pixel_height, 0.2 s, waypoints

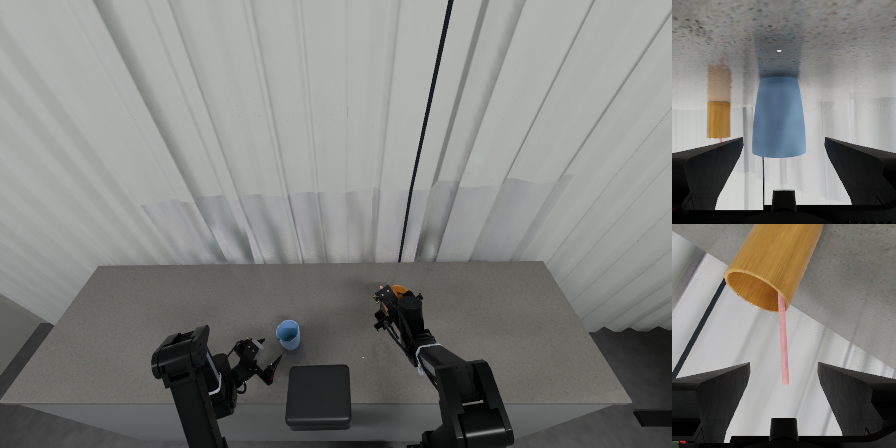R 159 840 468, -15 53 83, -83 39 -39, 61. L -243 958 356, 58 36 73, -78 -1 63, 84. Camera 1043, -2 71 70, 100 3 0

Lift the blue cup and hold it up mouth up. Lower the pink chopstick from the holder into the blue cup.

R391300202500500500499 L272351075499501500500
